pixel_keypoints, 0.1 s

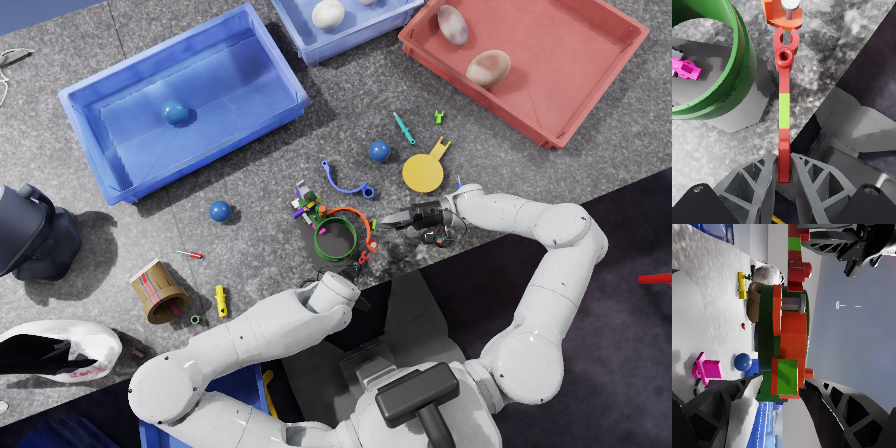R 116 -7 1142, -98 19 -7, 3 -23 -97, 33. L 23 153 1080, 14 1 99, 84 53 -12, 8. Camera 1257, 0 -24 -97

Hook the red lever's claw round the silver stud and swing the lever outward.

R586485500541502503543494496 L503603500513596500505589500
